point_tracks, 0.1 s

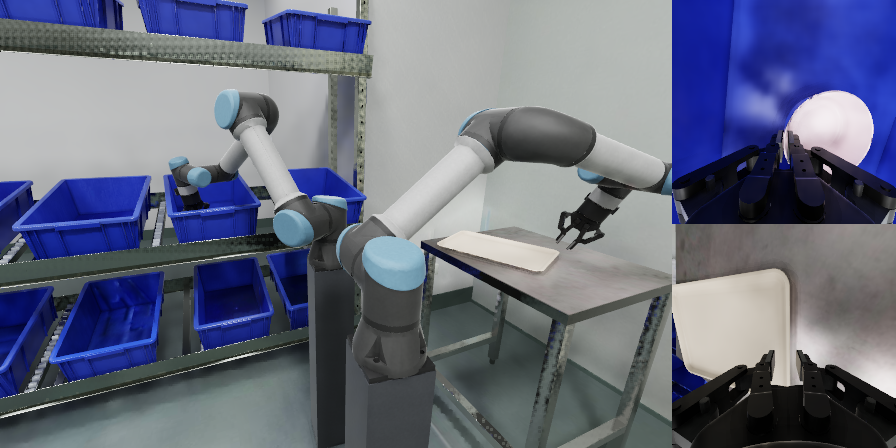R 765 58 1068, -30 79 54, 63 59 -51, 27. L -619 -8 1461, 8 84 54, 80 -37 47, 6. Camera 445, 0 -96 -28
0: (592.5, 212.5, 1.003)
1: (559.2, 237.2, 1.080)
2: (573.3, 246.0, 1.056)
10: (191.4, 199.1, 1.397)
11: (202.6, 221.3, 1.467)
12: (197.0, 223.4, 1.455)

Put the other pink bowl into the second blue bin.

0: (592.5, 212.5, 1.002)
1: (559.2, 237.3, 1.080)
2: (573.2, 246.0, 1.056)
10: (191.5, 198.9, 1.397)
11: (202.4, 221.3, 1.467)
12: (197.2, 223.2, 1.456)
